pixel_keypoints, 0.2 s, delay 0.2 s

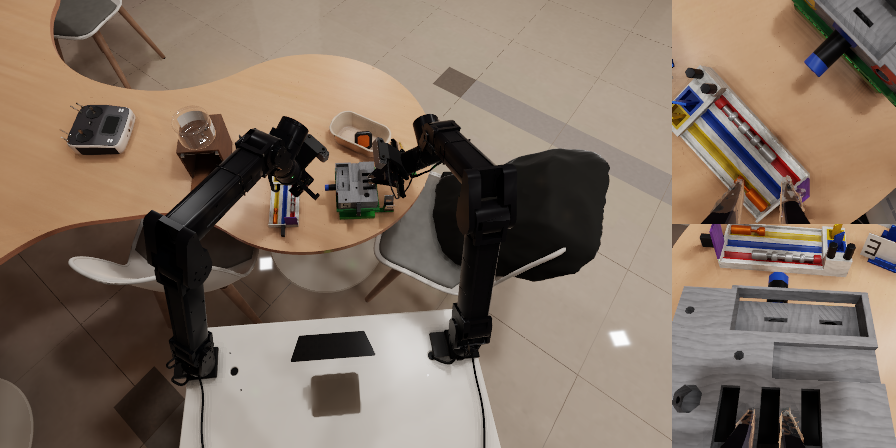R 98 -121 992, -79 31 52, -4 -88 46, 14. L -95 -104 934, 15 14 98, 71 68 -21, 20. Camera 927, -1 -47 -88

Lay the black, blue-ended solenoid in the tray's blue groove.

R577406501538444501536424505 L462407512479441507473426508
